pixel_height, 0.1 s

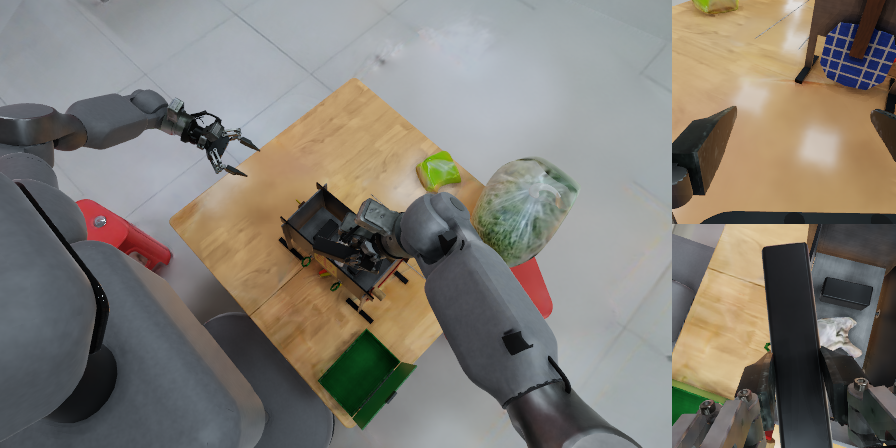R 28 824 268, -39 91 15, 35 -1 94, 32. L -233 988 588, 87 38 -31, -31 -5 -95, 87. Camera 1111, 0 93 38, 100 0 0

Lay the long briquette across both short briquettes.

R348249279500509500489 L252163123500500500501
